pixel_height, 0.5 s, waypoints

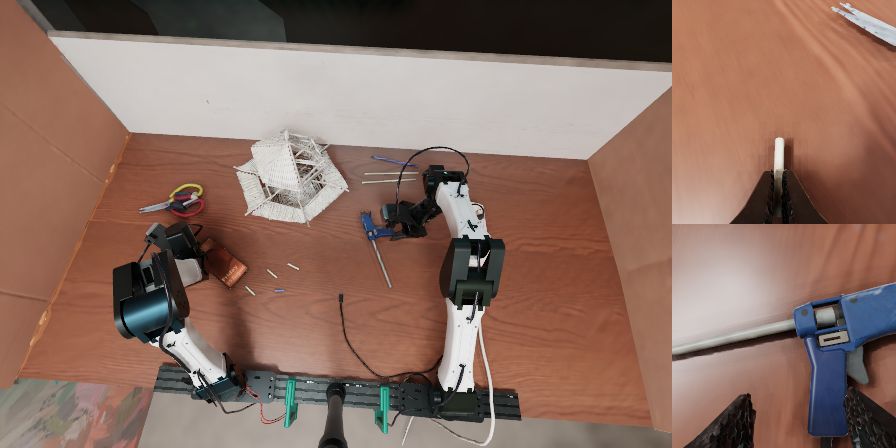R 169 861 354, -58 80 -16, -17 7 98, 45. L -498 893 321, -74 53 42, 49 0 87, 3. Camera 914, 0 92 40, 100 0 0

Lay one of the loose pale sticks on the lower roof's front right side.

R403266087504498500501 L191233113496503499497
